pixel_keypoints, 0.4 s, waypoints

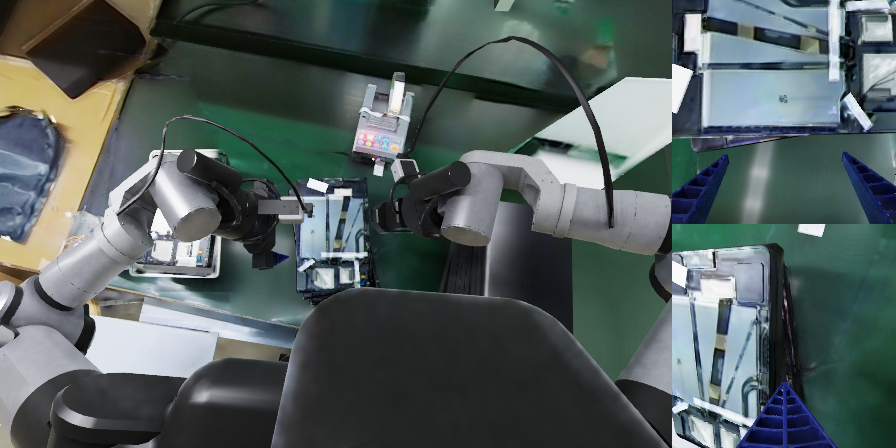R 91 5 793, -37 8 92, 93 0 37, 0. L -104 15 788, 45 20 87, 3 97 -24, 103. Camera 895, 0 -24 -97

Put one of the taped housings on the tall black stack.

R571499524535506521544506521 L416498525454560520454471522
